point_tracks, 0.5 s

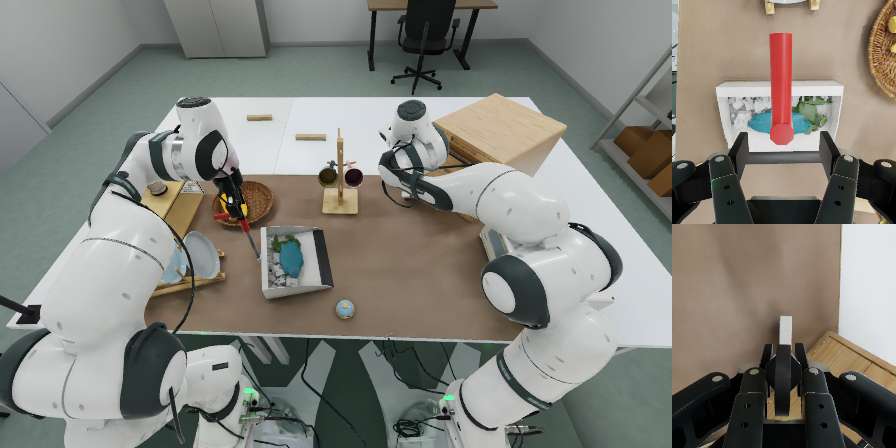R 224 -199 1021, 11 24 96, 12 -97 23, 20. L -286 -42 853, 2 61 79, -18 -78 60, 62. Camera 965, -2 -63 -78
0: (401.5, 153.0, 0.905)
1: (397.4, 174.1, 1.017)
2: (398.1, 164.0, 1.026)
10: (228.6, 181.1, 0.757)
11: (241.7, 200.2, 0.877)
12: (241.0, 220.5, 0.828)

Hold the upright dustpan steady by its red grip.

0: (379.5, 193.5, 0.951)
1: (377.9, 202.5, 1.069)
2: (376.1, 197.5, 1.072)
10: (221.4, 166.7, 0.720)
11: (236.0, 189.7, 0.838)
12: (234.8, 209.8, 0.788)
